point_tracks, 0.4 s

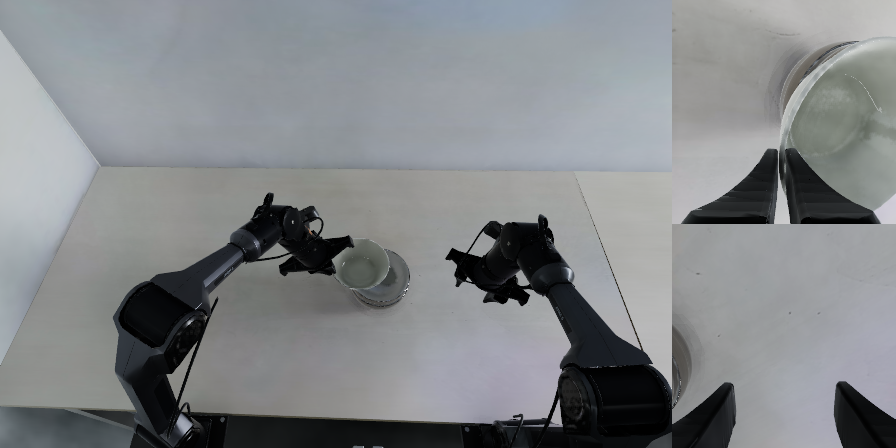R 285 135 834, -8 50 87, 82 53 -23, 55. L -13 97 880, 41 46 78, 89 -39 -24, 4. Camera 936, -1 -56 -83
0: (498.4, 265.7, 0.730)
1: (457.5, 279.2, 0.842)
2: (489.9, 299.5, 0.825)
10: (304.1, 245.1, 0.786)
11: (335.1, 266.4, 0.877)
12: (325.4, 270.3, 0.883)

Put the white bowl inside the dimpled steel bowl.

0: (498.6, 266.3, 0.729)
1: (457.7, 280.0, 0.841)
2: (490.2, 300.3, 0.824)
10: (318.1, 243.9, 0.785)
11: (347.3, 264.3, 0.877)
12: (339.2, 267.7, 0.882)
